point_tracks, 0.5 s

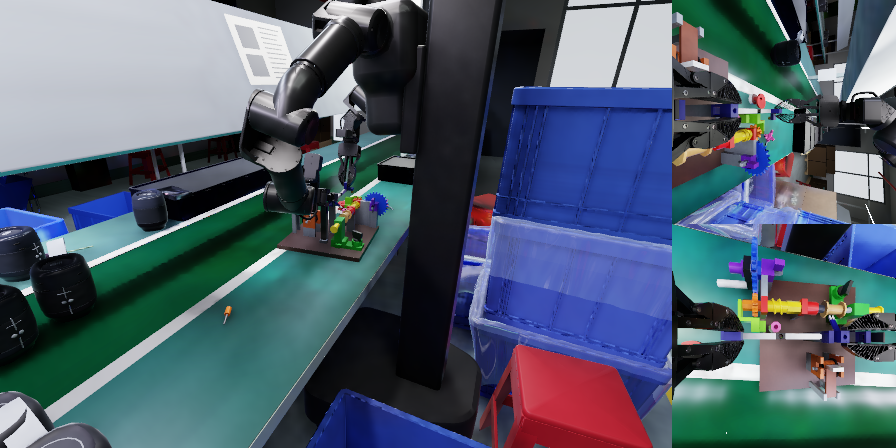R 41 -160 1357, -10 99 11, -94 -13 30, 12. L -21 -98 1192, 32 -9 94, 94 13 -31, 20. Camera 533, 0 -92 -38
0: (349.5, 153.2, 1.344)
1: (350.2, 184.2, 1.353)
2: (342.5, 183.4, 1.362)
10: (317.2, 196.4, 1.079)
11: (335.3, 196.5, 1.186)
12: (324.7, 195.2, 1.198)

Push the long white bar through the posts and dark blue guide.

0: (347.7, 154.0, 1.328)
1: (347.2, 185.2, 1.338)
2: (342.3, 184.7, 1.344)
10: (317.4, 196.3, 1.079)
11: (332.7, 196.2, 1.190)
12: (327.4, 195.6, 1.196)
